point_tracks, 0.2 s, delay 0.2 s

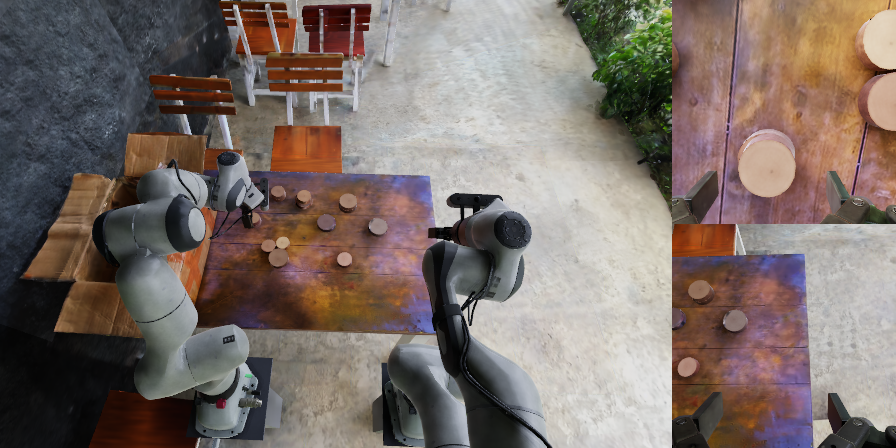R 317 30 1019, 1 5 100, 100 4 -1, 88. L -326 -25 1428, 0 51 86, 11 86 -50, 88. Camera 1277, 1 -50 -86
0: (466.7, 233.7, 0.899)
1: (432.2, 234.1, 1.020)
2: (471.7, 235.6, 1.018)
10: (244.6, 199.9, 1.325)
11: (251.0, 229.8, 1.401)
12: (251.1, 205.9, 1.456)

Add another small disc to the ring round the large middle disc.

0: (466.7, 233.7, 0.899)
1: (432.1, 234.1, 1.020)
2: (471.7, 235.6, 1.018)
10: (246.7, 200.7, 1.340)
11: (252.6, 230.1, 1.416)
12: (252.8, 206.5, 1.471)
